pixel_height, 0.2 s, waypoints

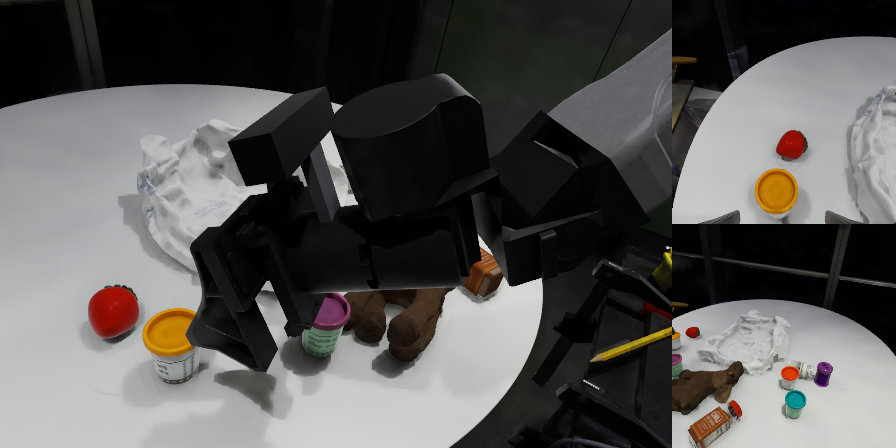R -55 261 246, -87 43 25, 28 0 96, 73. Camera 360, 8 56 82, 99 -14 0

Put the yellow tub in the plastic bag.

R208316085500500499500
